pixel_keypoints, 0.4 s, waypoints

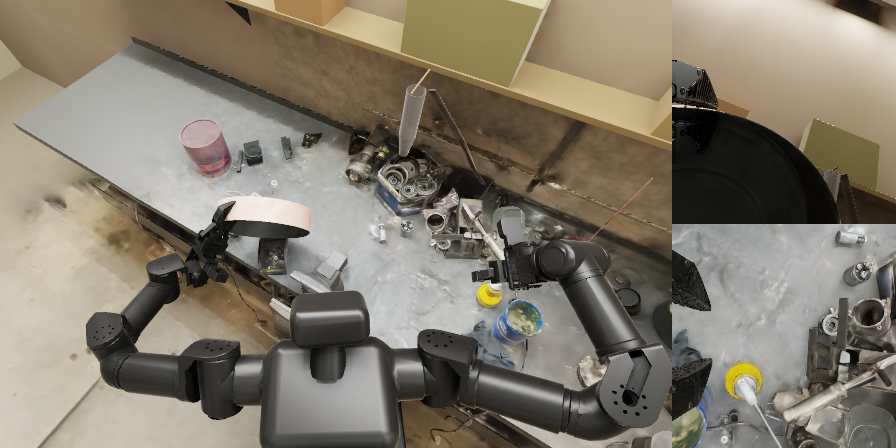R 431 154 1069, 1 25 97, 100 -5 0, 46. L -308 -61 1127, 52 -84 -13, 58 24 78, 6. Camera 1287, -3 -53 -85

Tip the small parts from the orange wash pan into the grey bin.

R667573500637581500663579500 L382473509406428535402423544
